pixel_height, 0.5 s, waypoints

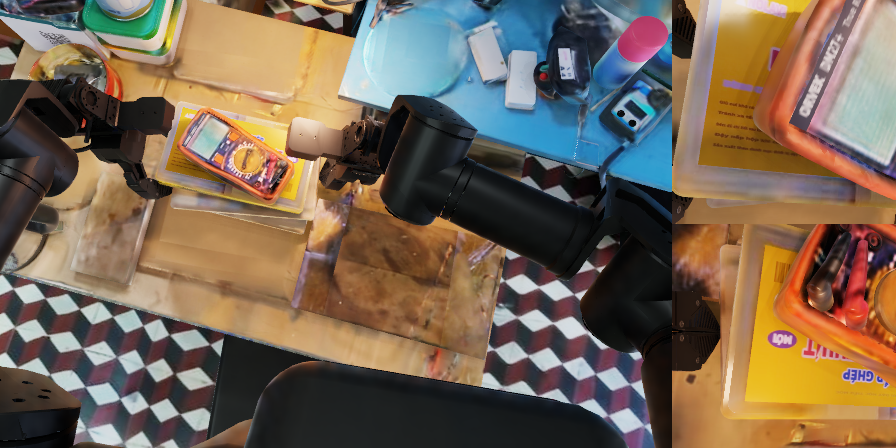R -13 870 246, -34 94 4, 10 -1 99, 0. L -292 886 271, 28 96 -3, -8 0 -100, 92. Camera 921, 0 98 18, 100 0 0

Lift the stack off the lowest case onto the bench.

R315173075501497505500 L180163050500501496499
